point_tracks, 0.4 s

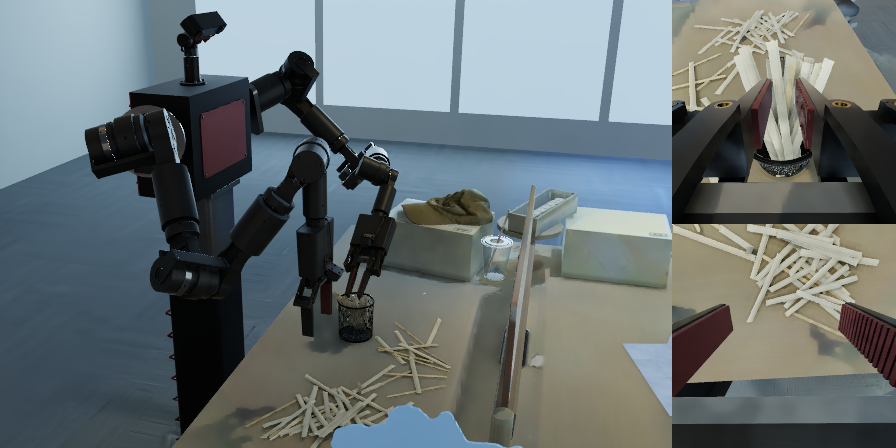R -37 203 1497, 1 93 36, -36 34 -87, 86. L 45 162 1788, -29 79 -55, -94 -11 33, 21. Camera 885, 0 -94 -34
0: (316.4, 270.6, 1.454)
1: (327.1, 313.2, 1.543)
2: (307.3, 337.3, 1.451)
10: (367.8, 251.2, 1.853)
11: (346.6, 290.2, 1.794)
12: (362.8, 292.6, 1.781)

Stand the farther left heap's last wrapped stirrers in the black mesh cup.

0: (316.4, 270.6, 1.454)
1: (327.2, 313.2, 1.543)
2: (307.3, 337.3, 1.451)
10: (368.5, 241.6, 1.849)
11: (346.9, 281.5, 1.795)
12: (364.7, 284.1, 1.780)
